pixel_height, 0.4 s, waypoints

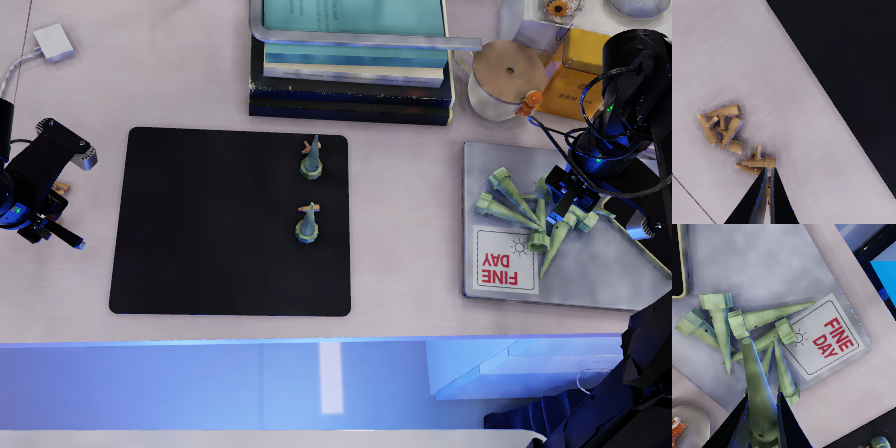R 358 720 349, 1 100 -4, -63 -2 -78, 16. L -259 807 330, 17 95 25, 83 0 -55, 3. Camera 849, 10 92 38, 99 -11 0

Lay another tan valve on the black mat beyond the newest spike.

R563196129499429501484 L044205075500501501497
